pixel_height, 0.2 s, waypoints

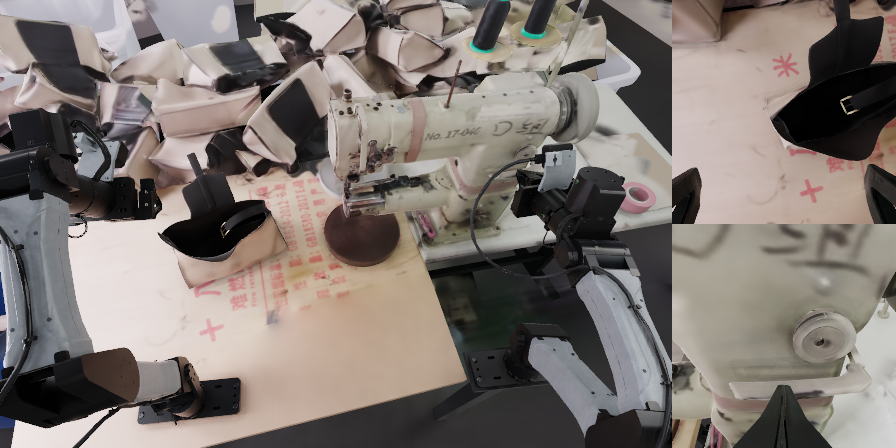R 354 589 492, -14 32 94, 99 -1 15, 0. L -377 546 394, -2 88 47, 100 -2 8, 98. Camera 850, -2 84 54, 100 2 0

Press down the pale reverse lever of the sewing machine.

R516176256510498504500
